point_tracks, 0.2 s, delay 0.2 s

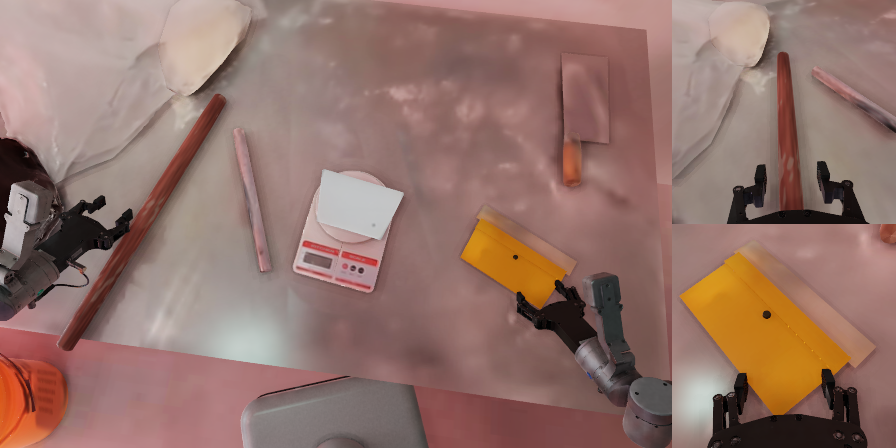R 370 127 862, -21 -51 83, 96 -27 8, 68. L -371 -21 788, 37 -58 73, 90 42 -13, 47. Camera 877, 0 -29 -96
0: (584.8, 342.3, 0.762)
1: (519.1, 301.5, 0.859)
2: (564.2, 287.7, 0.866)
10: (52.4, 257.3, 0.700)
11: (128.0, 220.0, 0.783)
12: (93.7, 203.1, 0.792)

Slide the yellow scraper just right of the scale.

0: (570.3, 303.3, 0.778)
1: (502.1, 273.4, 0.871)
2: (543.1, 253.4, 0.881)
10: (52.3, 257.3, 0.700)
11: (128.2, 220.1, 0.783)
12: (93.4, 203.0, 0.792)
